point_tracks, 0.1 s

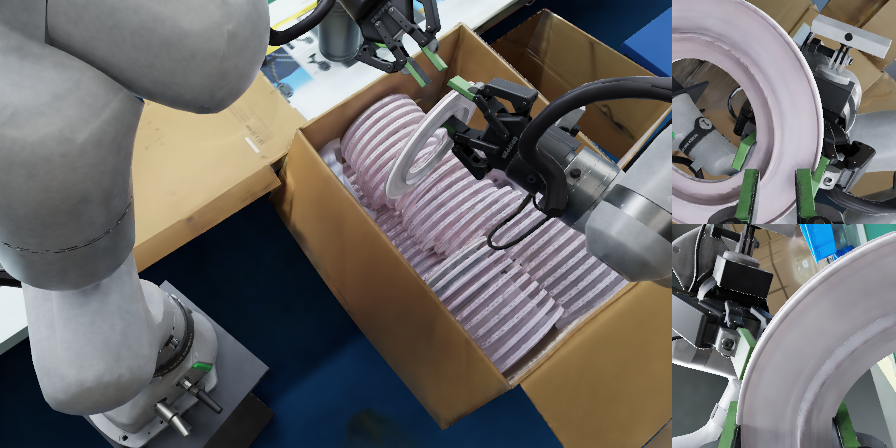R 152 -163 685, -74 -62 29, -23 62 75, 50. L 127 -209 700, 61 79 -3, 66 -53 -53, 24. Camera 863, 0 -42 -91
0: (526.3, 153.2, 0.651)
1: (461.1, 79.3, 0.659)
2: (440.3, 121.4, 0.711)
10: (375.2, 1.4, 0.703)
11: (442.4, 58.6, 0.688)
12: (417.6, 81.3, 0.711)

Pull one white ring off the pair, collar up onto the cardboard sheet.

0: (521.3, 157.8, 0.644)
1: (449.0, 95.7, 0.665)
2: (442.3, 112.0, 0.691)
10: (370.6, 19.1, 0.738)
11: (439.9, 64.1, 0.710)
12: (417.6, 89.2, 0.730)
